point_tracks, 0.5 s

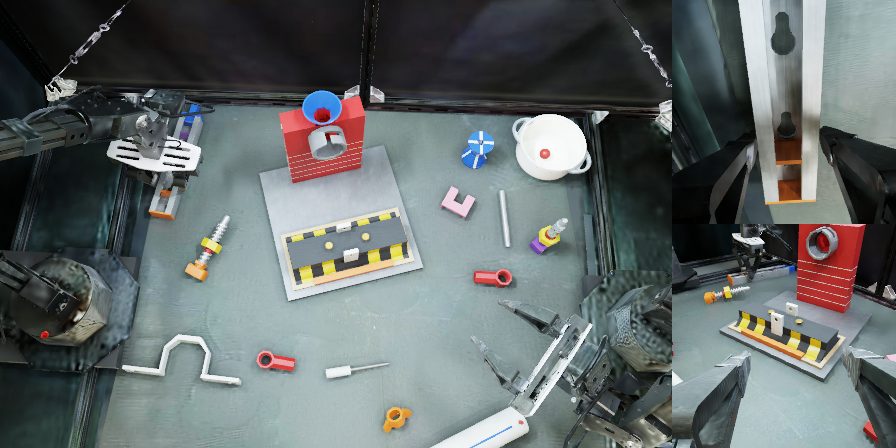R 218 139 782, -77 -57 28, 64 -73 24, 60. L -303 -71 1015, -1 35 93, 99 16 -6, 40. Camera 943, 0 -36 -93
0: (567.7, 379.2, 0.748)
1: (475.2, 345.8, 0.772)
2: (507.6, 301.5, 0.792)
10: (148.9, 153.9, 0.903)
11: (185.2, 187.7, 1.014)
12: (153.3, 182.5, 1.017)

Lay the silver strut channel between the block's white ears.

0: (567.7, 379.2, 0.748)
1: (475.1, 345.9, 0.772)
2: (507.5, 301.5, 0.792)
10: (124.9, 150.2, 0.860)
11: (149.3, 184.5, 0.972)
12: (139.0, 180.1, 0.973)
